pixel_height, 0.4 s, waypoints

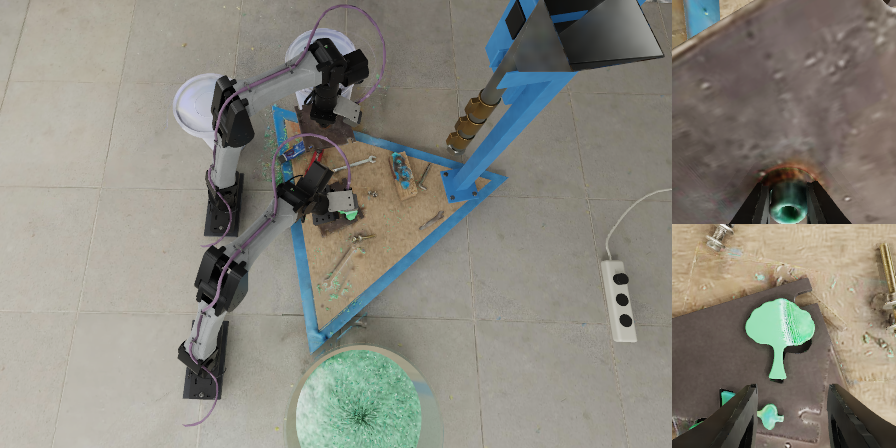R 2 1027 328, 49 87 11, 13 5 -99, 33. L -31 925 557, -7 100 -2, -20 -3 -98, 16. Camera 1111, 0 96 27, 100 0 0

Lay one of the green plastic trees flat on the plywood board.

R336208057499505496499 L323116216502500494484
